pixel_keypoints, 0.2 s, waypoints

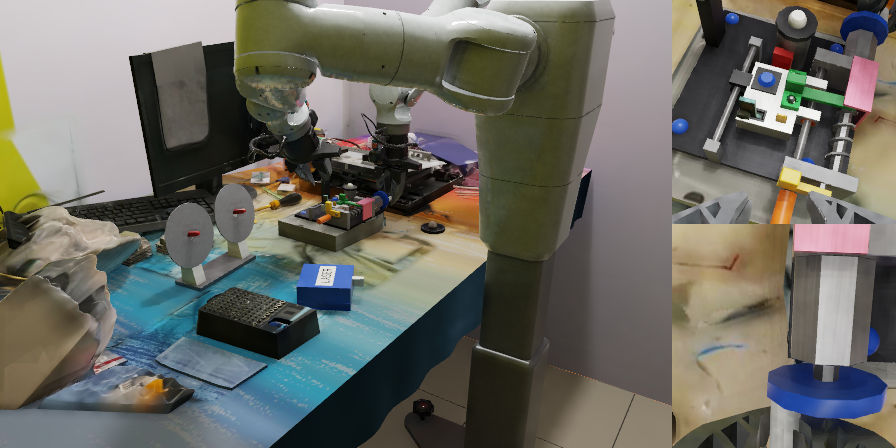R 129 -61 1402, -1 94 33, -80 -21 57, 11. L -37 -90 1241, 28 56 78, 93 5 -37, 22. Camera 522, -1 -93 -36

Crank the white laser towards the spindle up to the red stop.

R557386500559463501550459499 L463378500490436501474435499
